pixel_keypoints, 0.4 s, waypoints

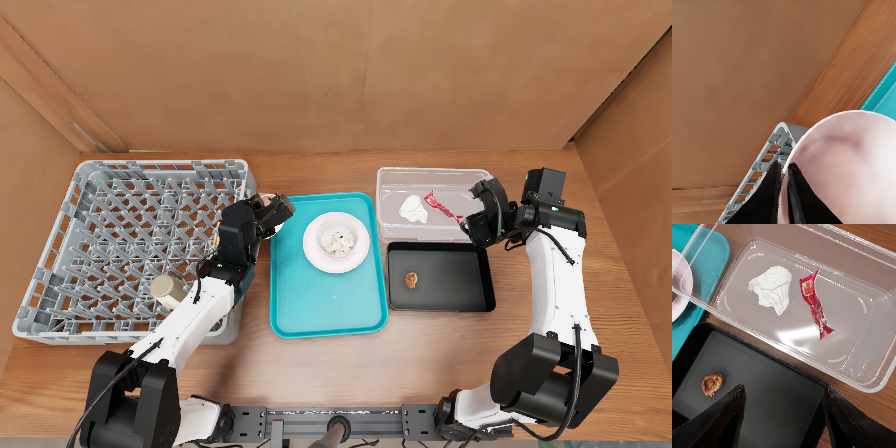R 312 -4 782, -23 -4 97, 90 -38 20, 48. L -186 -58 805, -2 -67 75, 47 65 59, 7. Camera 905, -1 -45 -90

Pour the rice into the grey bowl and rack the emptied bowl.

R674500501622507500650488502 L356499458383461470375454484
